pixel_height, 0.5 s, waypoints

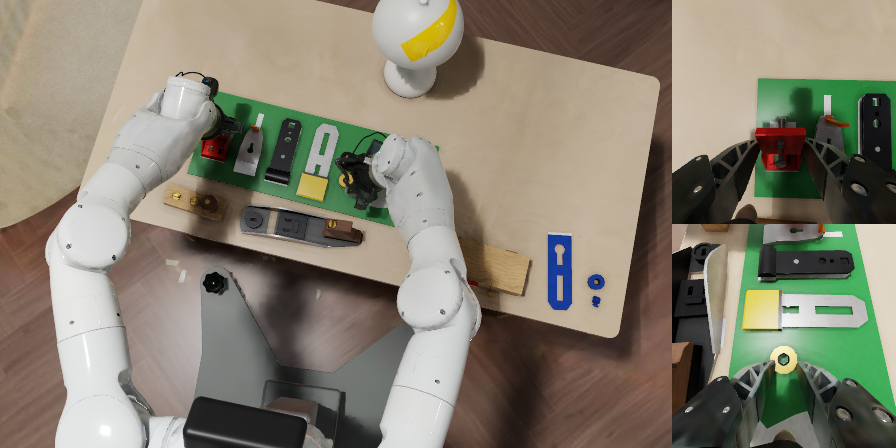R 22 1396 388, -41 91 11, 25 0 97, 32. L -265 1358 495, 5 97 22, 97 0 -24, 44. Camera 1413, -1 98 21, 100 1 0

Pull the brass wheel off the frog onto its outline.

R350181017500500500515 L215128055499500500516
